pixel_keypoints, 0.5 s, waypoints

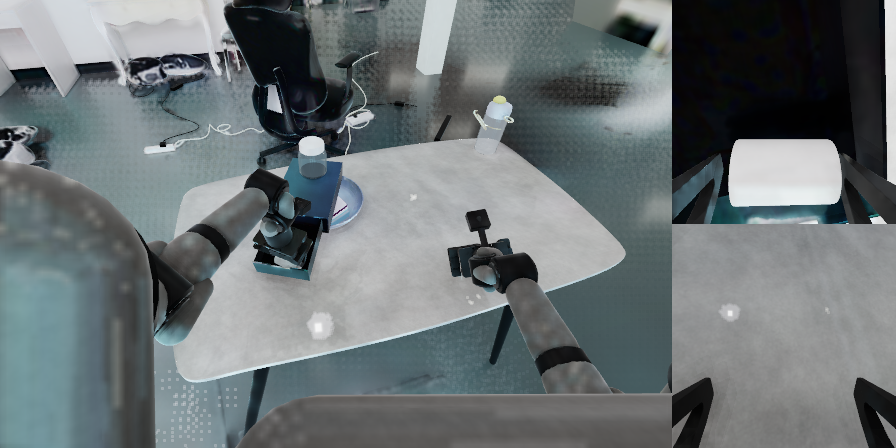R 334 74 812, 11 -4 99, 98 -18 -11, 89. L -112 78 782, 10 57 82, 90 30 -32, 72. Base. Camera 678, 0 -71 -71

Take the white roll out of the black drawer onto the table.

R653556500615551500657540500 L442509502474562498438540503 B500500500
